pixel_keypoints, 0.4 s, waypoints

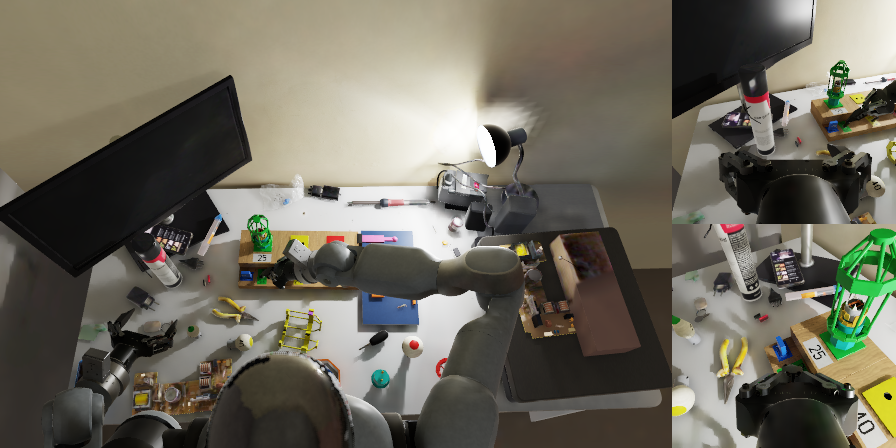R -197 135 1328, -66 14 74, 39 -77 50, 0. L -413 206 1130, 17 -48 86, 97 23 -6, 102. Camera 1305, 2 -44 -90

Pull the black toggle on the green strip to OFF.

R453573499426582498429573499
